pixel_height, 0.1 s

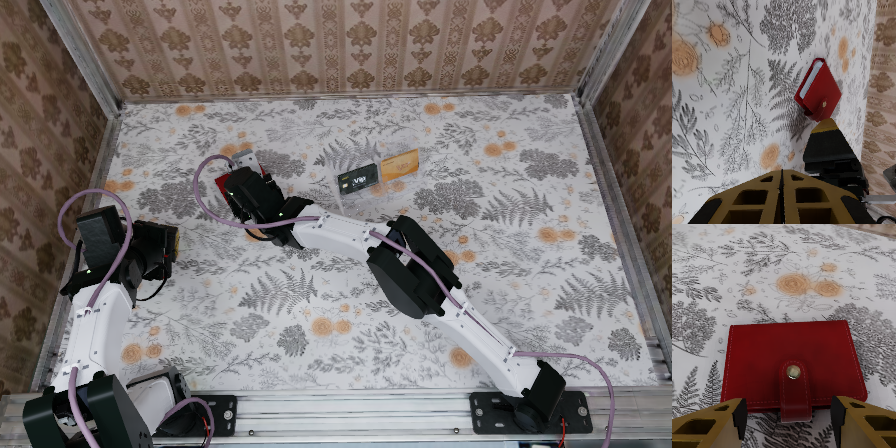R -215 886 606, -40 53 75, 89 1 46, 45. L -331 825 457, 19 67 72, 16 -74 65, 0. Camera 947, -3 86 50, 100 3 0

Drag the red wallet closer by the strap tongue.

R246186047501495499499 L173237122500500500501
